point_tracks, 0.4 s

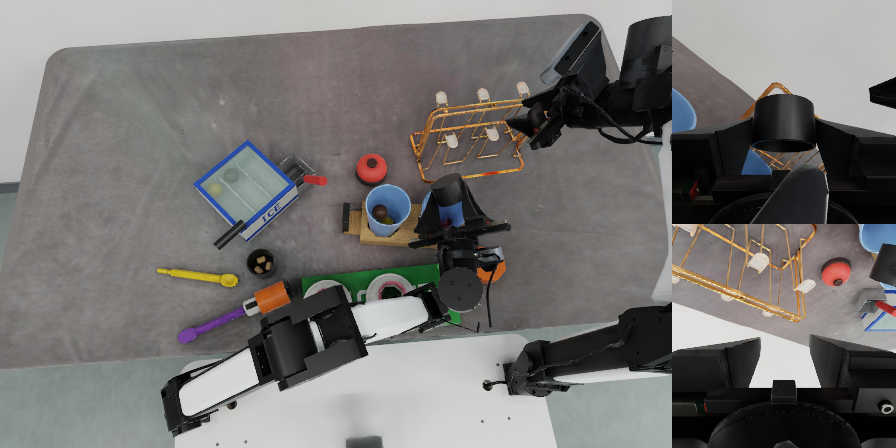R 289 -175 629, -47 -18 87, -70 67 -24, 44. L 194 -54 688, -2 -96 28, 73 -20 -65, 54. Camera 796, -1 -35 -94
0: (600.4, 106.2, 0.525)
1: (532.8, 99.8, 0.637)
2: (508.5, 124.5, 0.621)
10: (456.7, 261.9, 0.655)
11: (469.9, 187.1, 0.664)
12: (430.5, 198.0, 0.712)

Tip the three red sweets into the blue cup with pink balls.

0: (588.1, 111.2, 0.527)
1: (526.9, 105.9, 0.647)
2: (491.3, 141.5, 0.615)
10: (456.3, 260.1, 0.643)
11: (466.0, 185.4, 0.658)
12: (434.0, 194.1, 0.696)
